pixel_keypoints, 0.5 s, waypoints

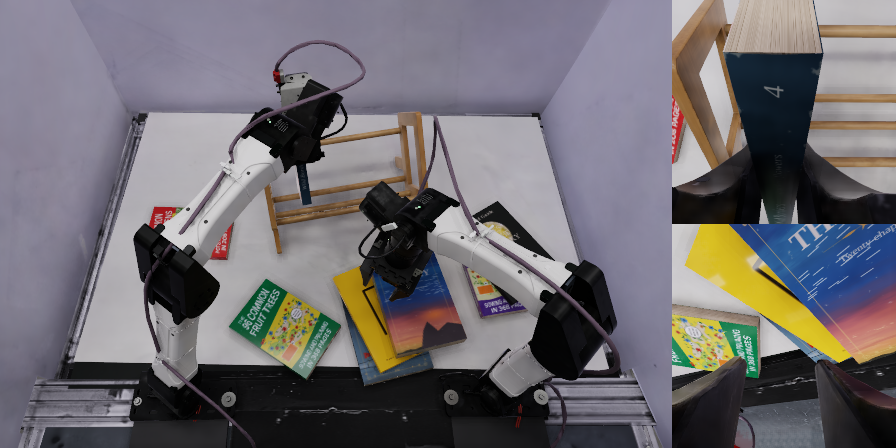R 89 120 883, -9 43 90, 87 47 -13, 52. L -76 -147 901, -15 -30 94, 98 -17 10, 19. Camera 953, 0 -51 -86

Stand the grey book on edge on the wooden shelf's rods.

R558560500530580500561605501 L467423582468412574458415576
